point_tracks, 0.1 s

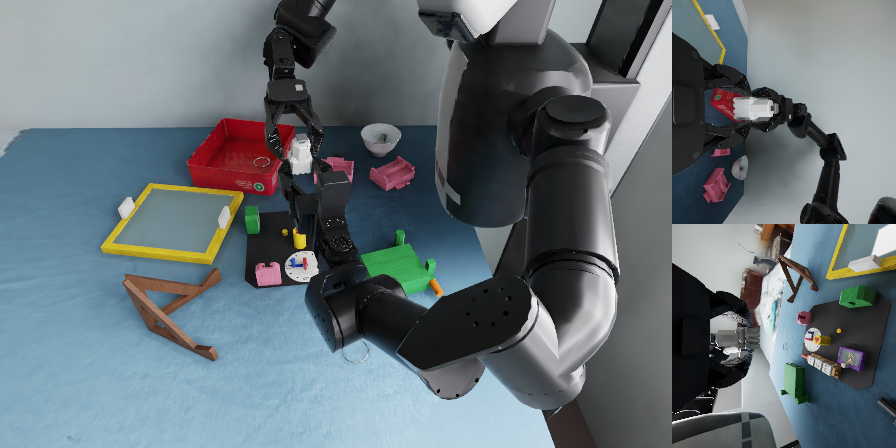R -76 -136 848, 20 95 -23, 95 -14 27, 59. L -69 -121 820, -28 -74 62, 95 -13 27, 46. Camera 724, 0 -73 -68
0: (288.1, 104.6, 0.875)
1: (279.3, 158.8, 0.837)
2: (317.4, 155.1, 0.858)
10: (315.8, 205.8, 0.746)
11: (316.9, 160.8, 0.829)
12: (284.2, 163.8, 0.811)

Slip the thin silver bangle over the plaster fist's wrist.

0: (283.0, 91.6, 0.883)
1: (272.5, 144.9, 0.846)
2: (311.1, 141.7, 0.865)
10: (315.8, 205.8, 0.746)
11: (305.7, 161.9, 0.823)
12: (295.7, 162.8, 0.818)
